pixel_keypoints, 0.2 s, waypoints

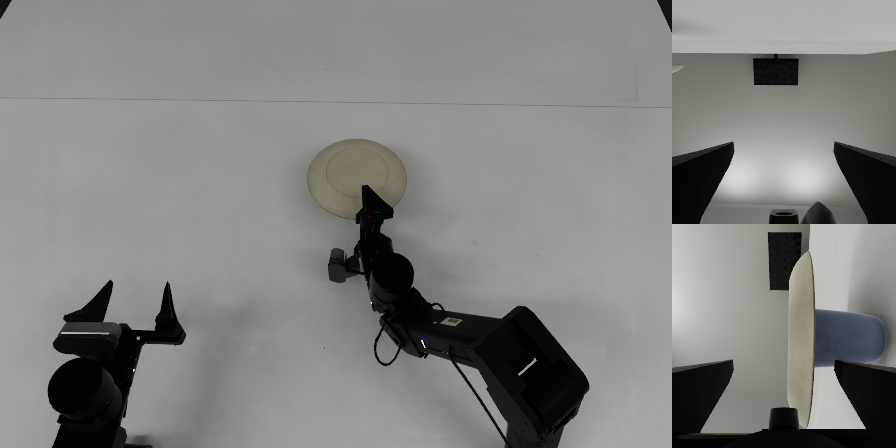R 53 -35 886, -18 -86 47, 1 48 88, 86. L -301 100 755, 4 -82 58, -100 -3 3, 87. Camera 850, 0 -51 -86

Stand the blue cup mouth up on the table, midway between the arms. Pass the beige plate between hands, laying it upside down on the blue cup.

R548584479534468489531519490 L281713500269596500339599500
